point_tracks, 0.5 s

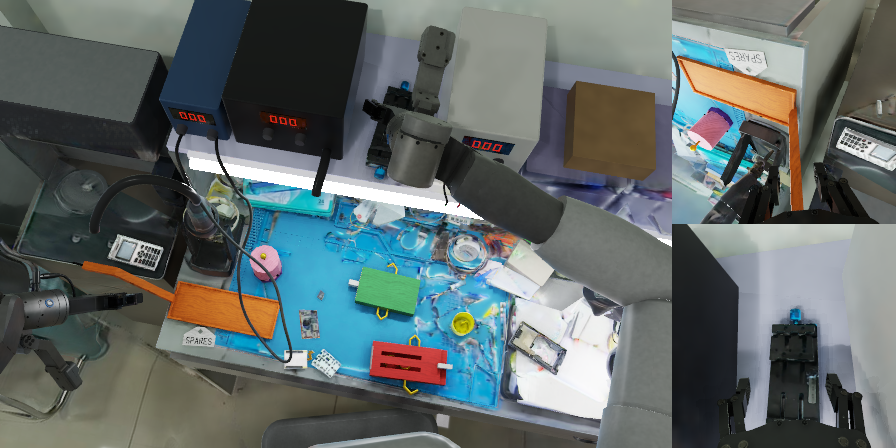R 98 -180 914, 0 -36 93, 97 23 9, 72. L -373 133 1028, 49 0 87, -87 5 49, 34. Camera 1163, 0 -37 -93
0: (406.1, 126.8, 0.802)
1: (369.7, 104.4, 0.910)
2: (425.2, 118.5, 0.918)
10: (68.9, 306.4, 0.924)
11: (118.6, 297.9, 1.041)
12: (139.3, 298.4, 1.015)

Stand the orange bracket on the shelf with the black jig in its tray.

0: (406.2, 126.1, 0.801)
1: (370.0, 103.3, 0.908)
2: (425.7, 117.4, 0.916)
10: (71.3, 292.2, 0.920)
11: (119.3, 289.2, 1.038)
12: (140.8, 290.8, 1.013)
